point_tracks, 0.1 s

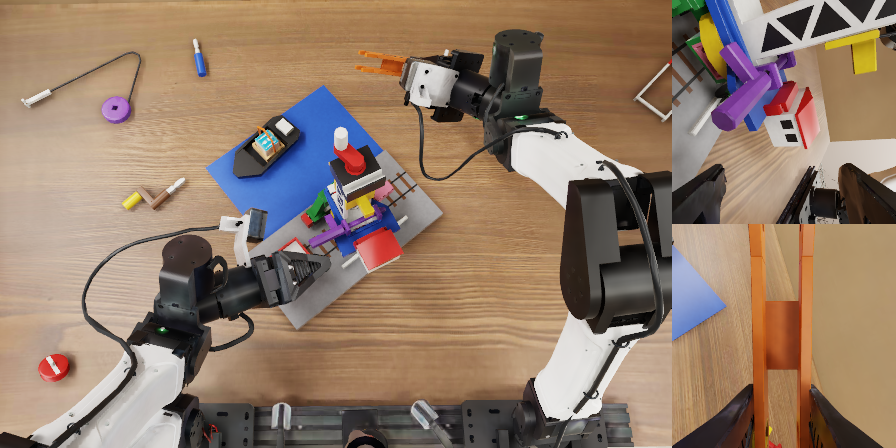R 121 -237 863, -65 -47 60, 23 -87 -44, 28. L -33 58 784, 88 -26 40, 37 -15 -92, 62. Camera 890, -1 -31 -95
0: (477.2, 96.4, 0.791)
1: (410.5, 85.3, 0.873)
2: (419.7, 54.4, 0.852)
10: (230.5, 292.3, 0.736)
11: (322.7, 262.9, 0.746)
12: (303.3, 267.8, 0.821)

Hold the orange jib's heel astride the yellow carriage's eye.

0: (466.5, 103.6, 0.783)
1: (397.8, 84.1, 0.851)
2: (400.1, 71.1, 0.841)
10: (229.3, 282.5, 0.731)
11: (321.2, 252.8, 0.744)
12: (303.5, 260.7, 0.814)
